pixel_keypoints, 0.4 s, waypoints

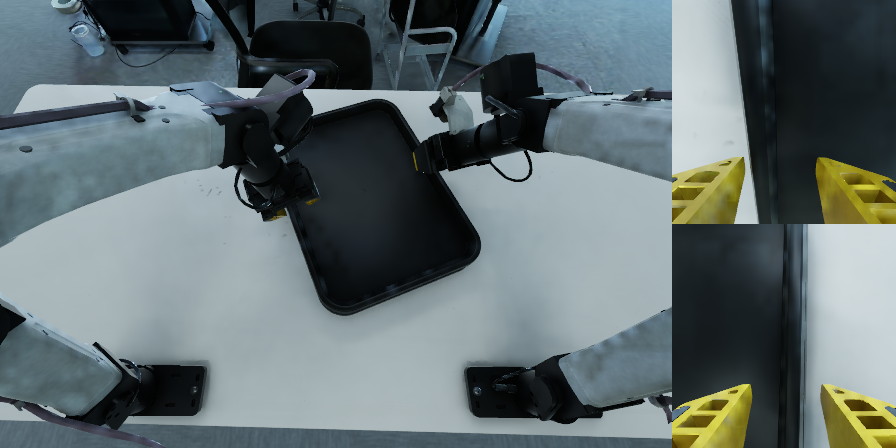R 188 -132 583, -38 -1 92, 89 -26 37, 45. L -75 -35 535, 20 32 93, 91 -40 -5, 45. Camera 548, 0 -39 -92

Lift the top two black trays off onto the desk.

R643392516583418518606411512 L431435518471472515442491511
